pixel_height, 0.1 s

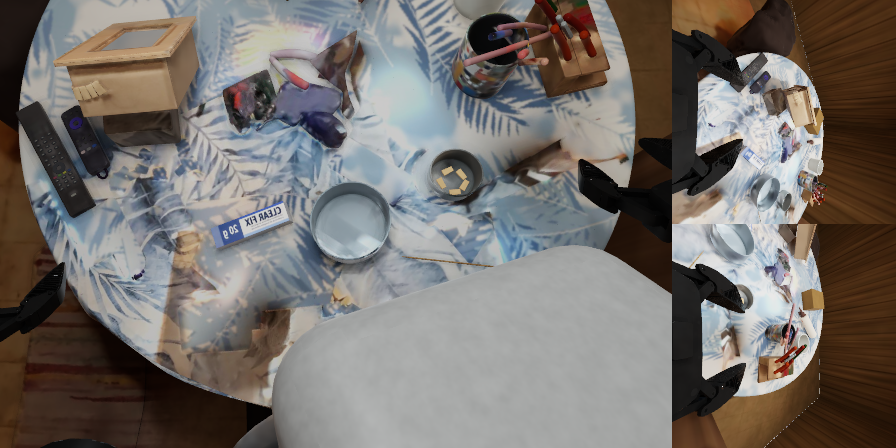R 378 649 245, -26 62 74, 95 1 33, 89. L -393 635 104, 27 59 76, 94 1 -35, 92. Camera 870, 0 98 21, 100 0 0

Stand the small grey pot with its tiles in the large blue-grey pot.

R578148198491477487457
